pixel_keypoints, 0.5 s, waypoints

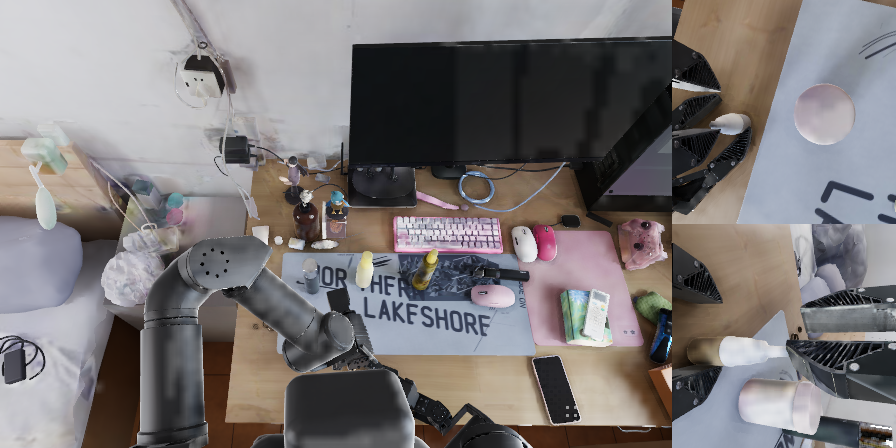R 38 380 1179, -84 -26 46, 47 -78 42, 57. L 28 334 1097, -2 47 88, 96 -23 14, 36. Camera 1233, 0 -46 -89

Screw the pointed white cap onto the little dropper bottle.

R575757468524749468538703471 L502699445514709451489721450
